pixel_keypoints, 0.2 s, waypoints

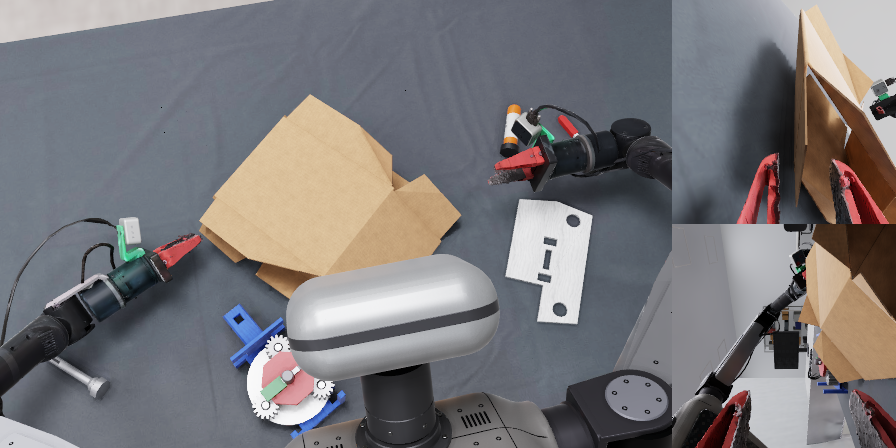R 262 -76 1249, -97 23 -9, 0 37 93, 51. L -241 29 1296, 75 -54 38, 47 4 -88, 25. Camera 1287, 0 -37 -93

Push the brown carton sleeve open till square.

R731405500666416502657442498 L296587500361527502353525498
